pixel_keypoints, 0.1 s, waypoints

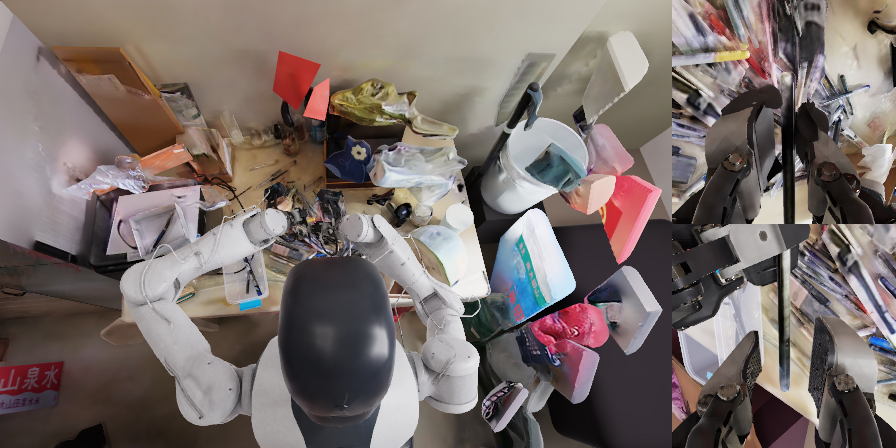R -77 18 1160, -66 0 75, 75 6 66, 30. L -109 -34 1199, 40 -18 90, 82 -37 -44, 8. Camera 1265, -1 -35 -94

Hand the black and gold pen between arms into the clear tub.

R510508472477507471492509477 L443500492464490495460493491
